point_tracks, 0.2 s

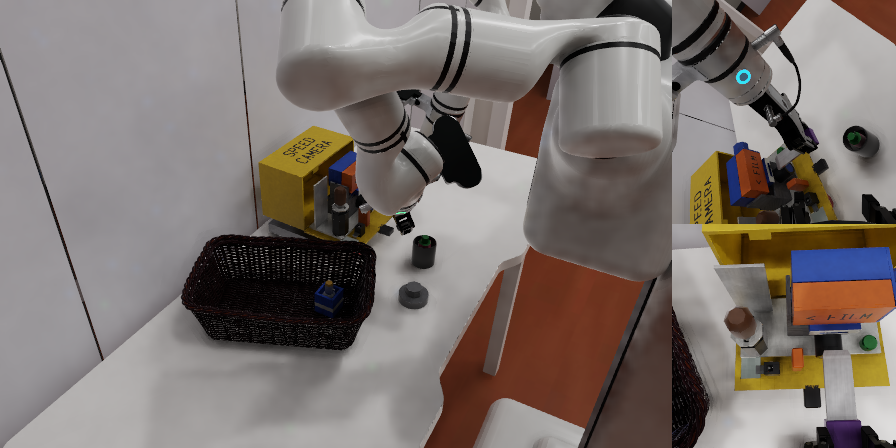R 137 -47 1109, -22 70 68, 54 -49 69, 29. L 95 -26 965, 6 10 99, 40 91 -12, 56. Camera 731, 0 -81 -58
0: (430.7, 147.6, 1.028)
1: (403.4, 204.9, 1.092)
2: (415.5, 192.6, 1.126)
10: (397.4, 196.8, 0.845)
11: (404.2, 228.9, 0.960)
12: (384.9, 186.5, 0.969)

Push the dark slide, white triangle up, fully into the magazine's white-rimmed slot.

0: (427.1, 146.1, 1.028)
1: (404.1, 199.5, 1.103)
2: (409.0, 194.4, 1.116)
10: (397.4, 196.8, 0.846)
11: (404.2, 228.9, 0.960)
12: (385.0, 186.6, 0.969)
